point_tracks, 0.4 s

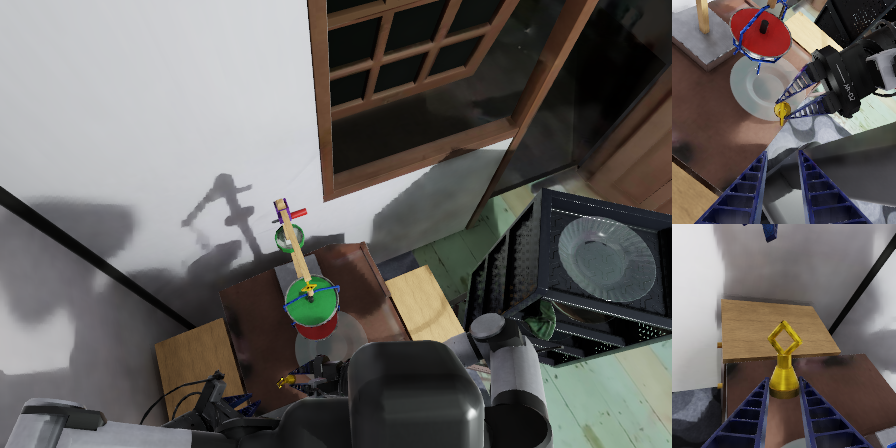R -118 419 1078, -93 17 33, -12 -98 17, 28. L -201 427 974, 61 -14 78, 78 26 -57, 30. Camera 1342, -1 -46 -89
0: (333.4, 377.2, 1.039)
1: (293.1, 388.6, 1.074)
2: (291.3, 370.1, 1.082)
10: (211.2, 425.3, 0.880)
11: (260.2, 404.4, 0.959)
12: (246.7, 393.9, 0.988)

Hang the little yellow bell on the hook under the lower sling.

0: (357.6, 371.8, 1.076)
1: (318.1, 367.3, 1.127)
2: (318.6, 360.0, 1.128)
10: (208.9, 427.3, 0.877)
11: (258.1, 406.4, 0.957)
12: (244.6, 396.1, 0.985)
